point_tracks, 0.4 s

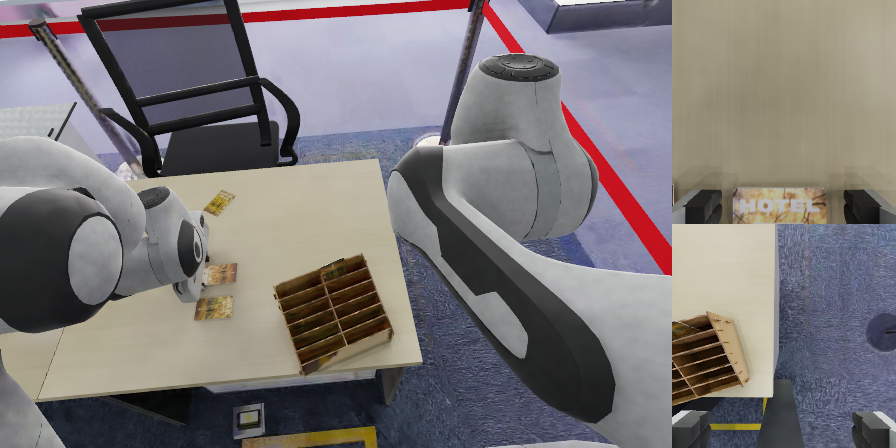R 184 17 560, 5 58 81, 99 -10 1, 78. L -326 117 873, 4 59 81, -9 -80 59, 67. Camera 777, -4 -59 -81
0: (472.6, 183.6, 0.462)
1: (421.9, 238.1, 0.560)
2: (483.8, 231.6, 0.560)
10: (184.2, 245.4, 0.777)
11: (205.2, 256.7, 0.899)
12: (200.4, 288.0, 0.848)

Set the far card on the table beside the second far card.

10: (186.2, 237.8, 0.743)
11: (210.1, 250.7, 0.865)
12: (200.5, 283.1, 0.813)
